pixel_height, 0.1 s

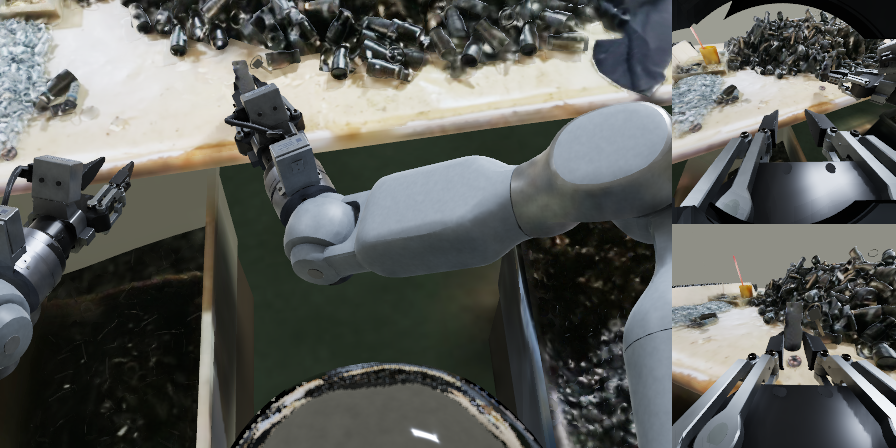R -181 804 700, -39 13 91, 92 -1 39, 25. L -333 775 553, 22 38 90, 97 0 -24, 39. Camera 854, -6 86 51, 100 7 0

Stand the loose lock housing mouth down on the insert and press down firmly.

R249089041502500500475 L114166080500500500501
